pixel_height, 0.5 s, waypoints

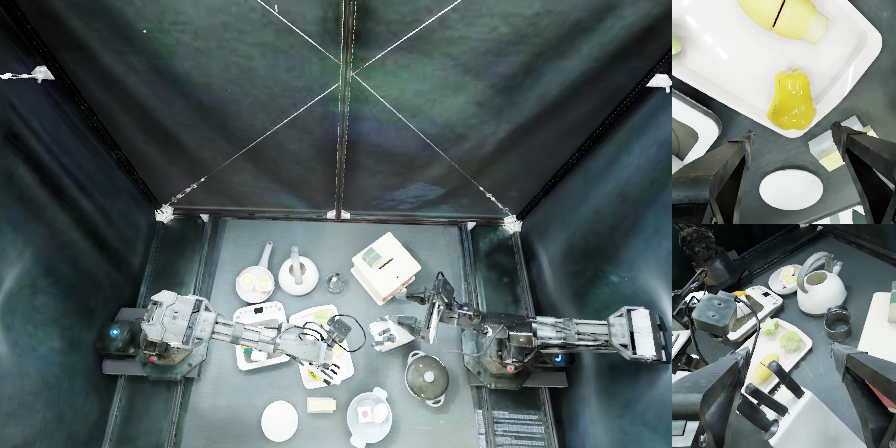R 170 1016 263, -91 30 29, 38 33 87, 61. L -33 1157 135, -1 100 0, 81 1 -58, 61. Camera 1241, 2 90 44, 100 -2 0

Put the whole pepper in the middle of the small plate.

R396307225500500500500 L319368031500498500501
